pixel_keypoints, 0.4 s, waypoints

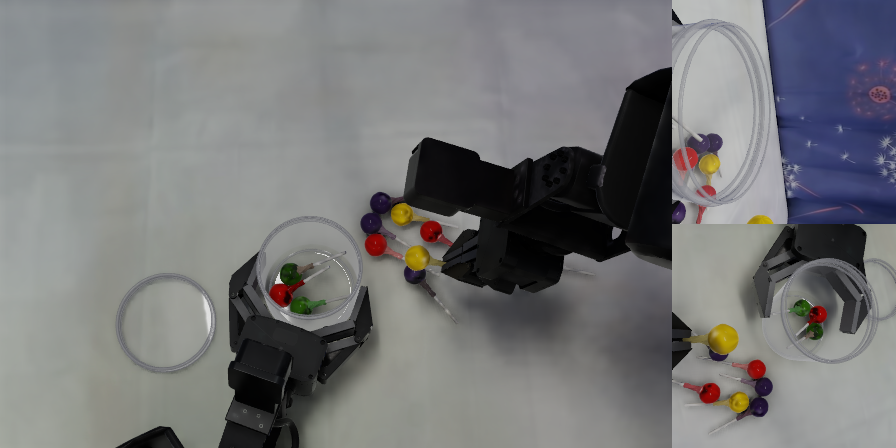R 116 37 776, -37 29 88, 17 -91 37, 3. L -20 43 834, 32 -84 44, 94 31 -9, 99. Camera 862, 0 -29 -96

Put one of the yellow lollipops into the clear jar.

R637497445555561451565537451 L437729500527587501433540499
